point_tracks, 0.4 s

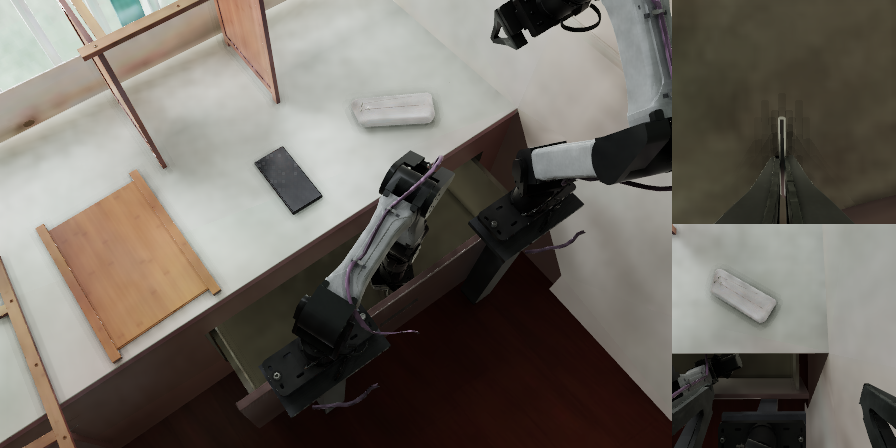R 297 -325 926, -25 4 97, 81 -53 23, 90. L 125 151 1418, -5 46 88, 99 -5 9, 3. Camera 1013, 0 -43 -90
0: (566.8, -8.6, 0.810)
1: (493.8, 39.0, 0.913)
2: (543.8, 8.6, 0.939)
10: (393.5, 265.8, 1.312)
11: (391.1, 284.8, 1.419)
12: (382.0, 285.3, 1.417)

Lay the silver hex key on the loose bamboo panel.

0: (566.8, -8.6, 0.810)
1: (493.8, 38.9, 0.913)
2: (543.8, 8.5, 0.939)
10: (400.9, 250.6, 1.292)
11: (399.8, 269.0, 1.401)
12: (391.7, 269.7, 1.401)
